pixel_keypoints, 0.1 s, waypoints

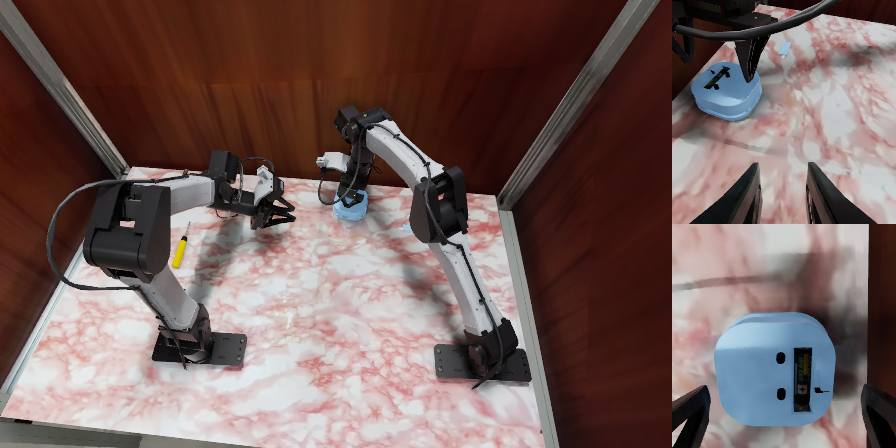R 41 -93 986, -15 51 85, 23 -81 53, 97. L -114 -28 891, 88 19 43, 12 79 -61, 30. Camera 849, 0 -54 -84

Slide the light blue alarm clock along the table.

R524406500510476498519423502 L412467518460497504460469507
